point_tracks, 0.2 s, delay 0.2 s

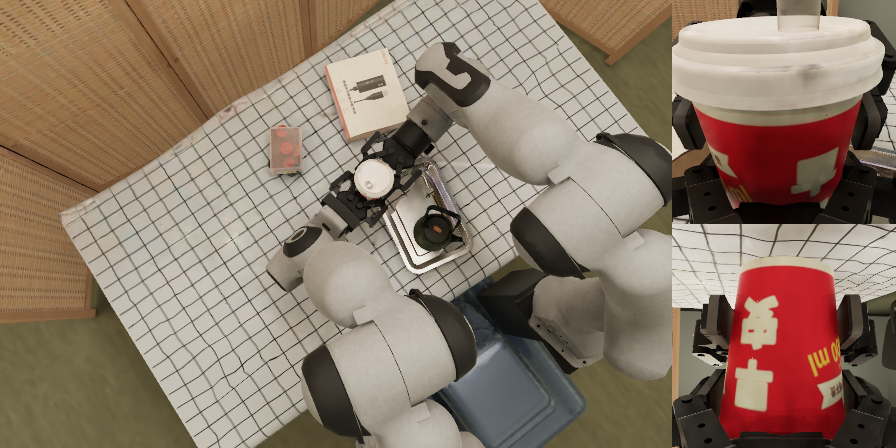R 80 -92 1078, -67 73 16, 72 69 -10, 70. L 93 -99 1121, 67 -66 35, 73 68 -10, 61. Camera 1198, 0 -15 -99
0: (408.9, 142.5, 1.059)
1: (357.0, 169.2, 1.082)
2: (386.4, 196.6, 1.073)
10: (342.1, 215.5, 1.079)
11: (389.0, 193.4, 1.117)
12: (363.5, 170.0, 1.125)

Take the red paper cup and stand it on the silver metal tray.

0: (409.5, 142.8, 1.059)
1: (357.8, 169.9, 1.083)
2: (387.5, 197.1, 1.074)
10: (342.1, 215.6, 1.081)
11: (388.9, 193.8, 1.119)
12: (363.5, 170.4, 1.127)
